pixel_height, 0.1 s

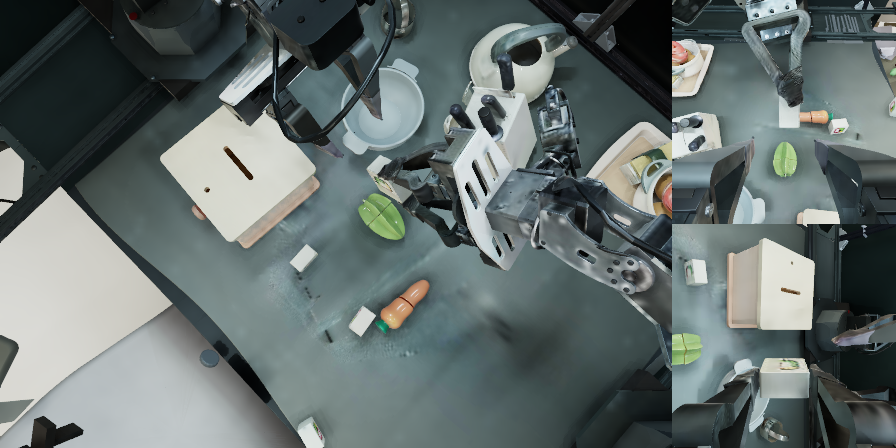R 59 459 97, -65 67 37, -47 -73 49, 36. L 16 442 150, 57 61 -55, -69 -1 -72, 50. Camera 713, 0 99 13, 100 0 0

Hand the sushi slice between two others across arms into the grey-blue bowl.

R400181260502500501464 L363143261499501500499
